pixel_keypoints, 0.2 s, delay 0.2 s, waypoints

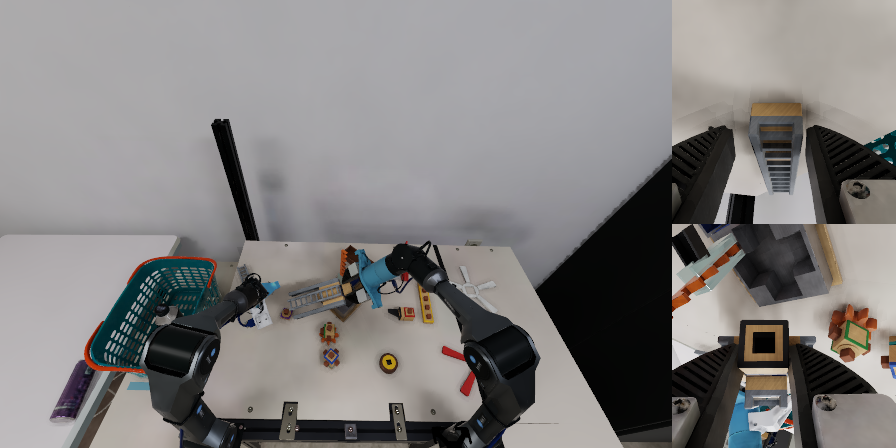R 36 191 813, -55 46 70, 26 89 -37, 31. L -275 239 916, -26 28 92, -88 32 -35, 47. Camera 853, 3 -70 -71

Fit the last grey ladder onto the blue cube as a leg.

R538576499511592492512601506 L417604503408614501427600502
